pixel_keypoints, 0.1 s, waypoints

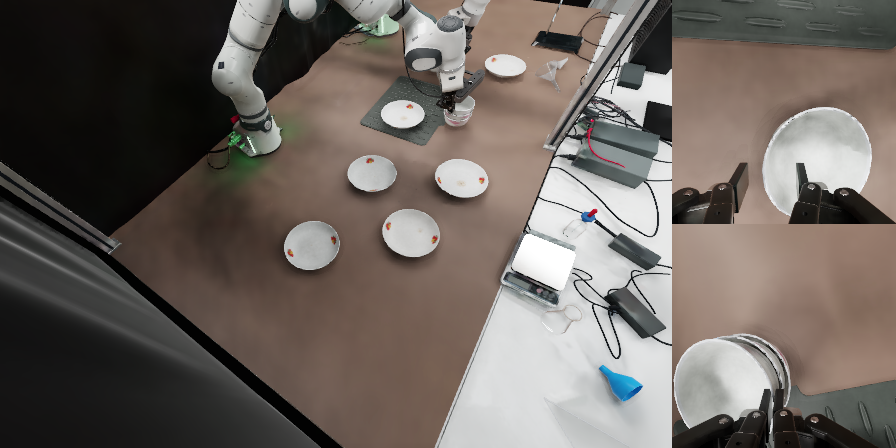R 443 -445 1161, 34 35 87, -72 69 0, 5. L 520 -768 1413, -14 42 90, -83 -55 12, 43. Camera 860, -8 -55 -83

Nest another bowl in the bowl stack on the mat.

R615296506620324506611336506 L624222503609257501612260504
